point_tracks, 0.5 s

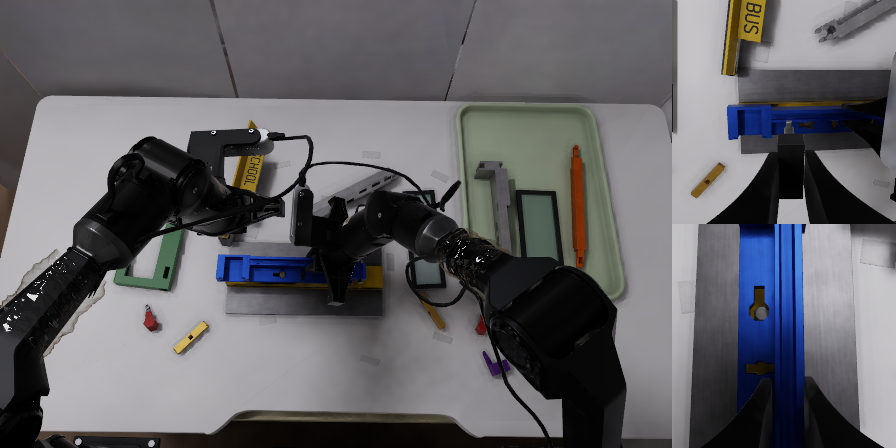R -37 60 907, -51 32 80, 2 -93 38, 14. L -136 -3 766, 12 20 97, 99 -4 -11, 12. Camera 929, 1 -37 -93
0: (353.3, 239.7, 0.811)
1: (312.3, 272.5, 0.900)
2: (313.0, 251.8, 0.913)
10: (203.3, 200.1, 0.649)
11: (245.9, 221.3, 0.764)
12: (222.3, 222.3, 0.767)

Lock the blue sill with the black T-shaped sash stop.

0: (353.1, 241.6, 0.817)
1: (312.4, 269.0, 0.909)
2: (312.9, 257.0, 0.917)
10: (203.3, 200.2, 0.649)
11: (241.4, 221.5, 0.765)
12: (226.8, 222.1, 0.767)
